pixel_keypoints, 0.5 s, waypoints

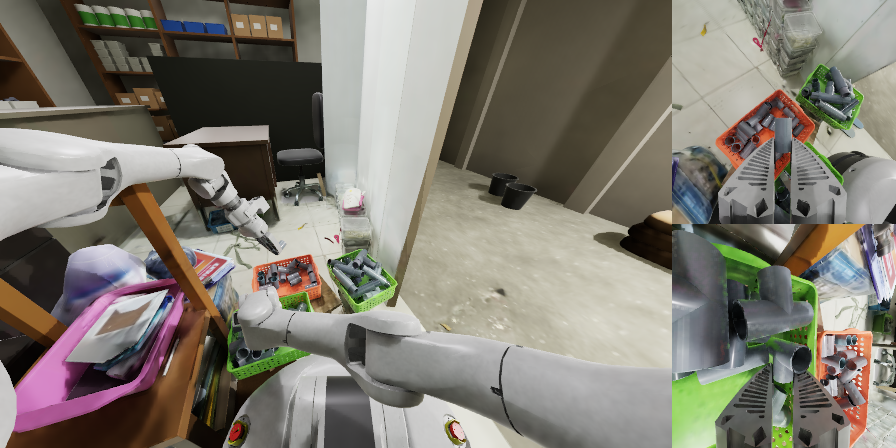R -245 351 754, -18 47 87, -30 -86 41, 35. L -240 102 767, 35 68 65, 86 3 -50, 28. Base. Camera 759, 0 -84 -54

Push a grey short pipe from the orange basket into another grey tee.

R434631501440648497436620505 L422509500441538509438537491 B500500500
